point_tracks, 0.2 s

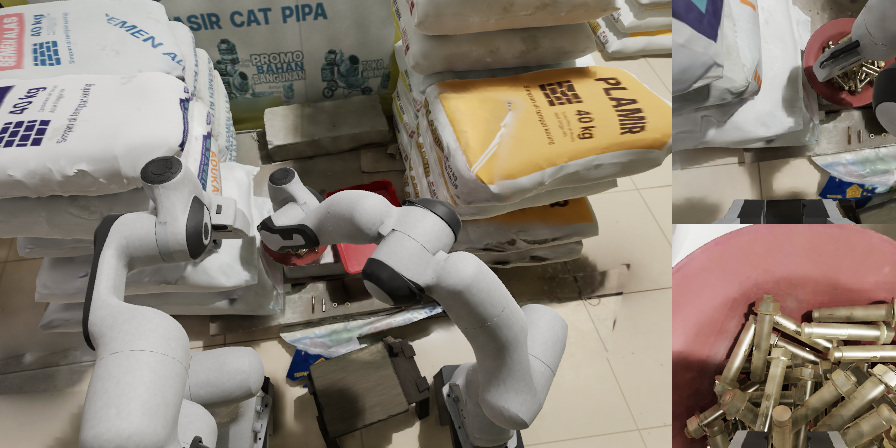R -130 29 1295, 3 54 84, 89 -40 23, 17. L -286 36 942, 2 45 89, 100 -2 -1, 17. Camera 1302, -2 -50 -87
0: (289.6, 211.9, 1.193)
1: (288.8, 235.9, 1.290)
2: (299.6, 231.0, 1.299)
10: (192.8, 215.0, 0.835)
11: (218.2, 239.7, 0.942)
12: (201.8, 240.1, 0.942)

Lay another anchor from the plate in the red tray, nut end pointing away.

0: (288.8, 212.4, 1.203)
1: (287.1, 235.8, 1.300)
2: (298.3, 230.8, 1.309)
10: (192.9, 215.1, 0.835)
11: (218.4, 239.8, 0.942)
12: (201.7, 240.2, 0.942)
